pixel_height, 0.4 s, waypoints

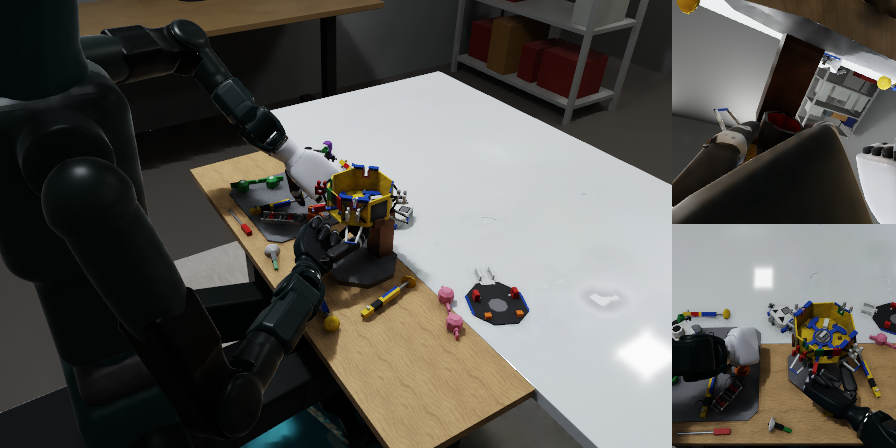R 39 651 891, 76 -2 65, -61 36 71, 42, tips -28 49 215, -21 106 209, -28 67 143, -46 80 131, -69 90 130. L -52 712 1061, 13 96 25, 89 0 -46, 50, tips 5 58 219, -1 125 214, 16 74 153, 34 84 140, 58 94 142. Camera 747, 0 58 81, 100 1 0

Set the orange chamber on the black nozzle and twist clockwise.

R358228096500500500458t500500500i500501500m500500500 L315208029499499500507t500500500i500500500
